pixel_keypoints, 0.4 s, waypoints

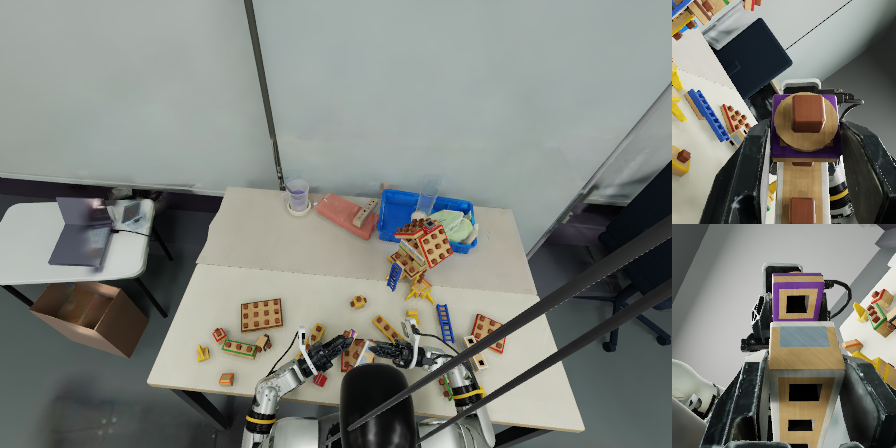R 89 309 841, -97 -22 -8, -11 10 99, 31. L 29 285 836, 85 -49 21, 18 -10 -98, 31. Camera 1016, 3 -66 -75

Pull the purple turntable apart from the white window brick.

R581697500537685519534682482 L450719499494680543491677505
